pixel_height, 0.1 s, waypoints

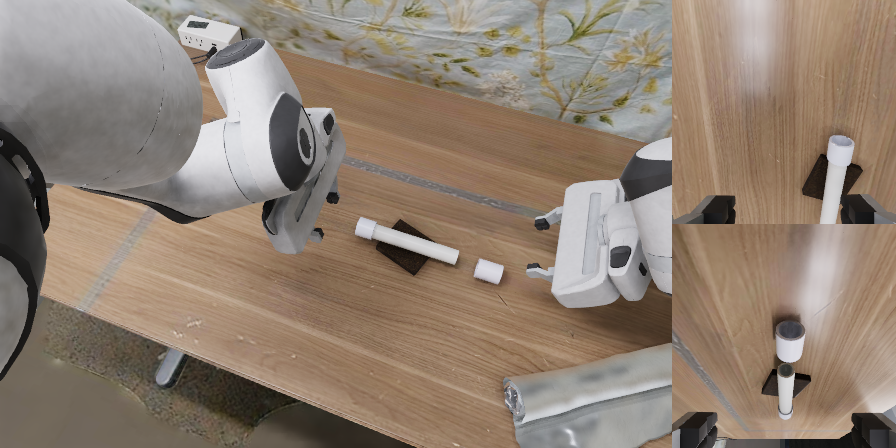R 306 652 375, -69 68 25, -34 -1 -94, 74. L -20 613 408, 32 94 -12, 33 1 94, 59. Camera 773, 0 84 54, 100 0 0

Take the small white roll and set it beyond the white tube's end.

done
